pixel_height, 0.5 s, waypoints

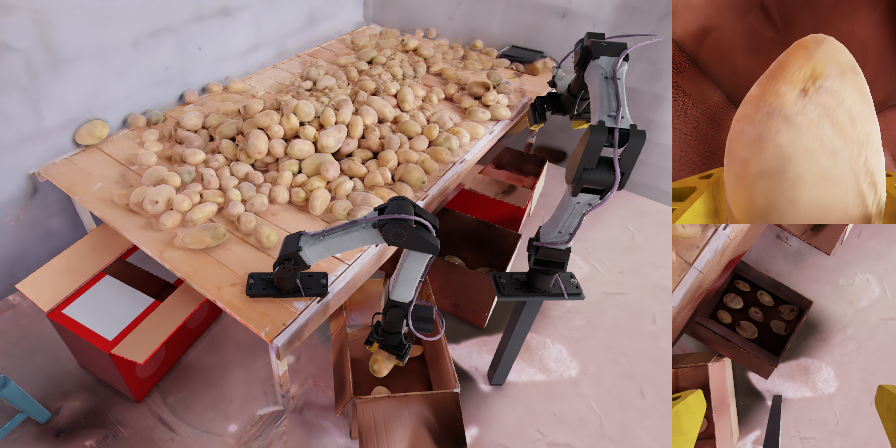R 549 575 1021, 2 90 44, 100 -2 0, 94. L 141 1116 708, -2 100 -1, 87 2 -49, 64. Camera 1325, 0 66 75, 100 0 0

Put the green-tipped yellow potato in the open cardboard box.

R555125750 L390359194501502498458
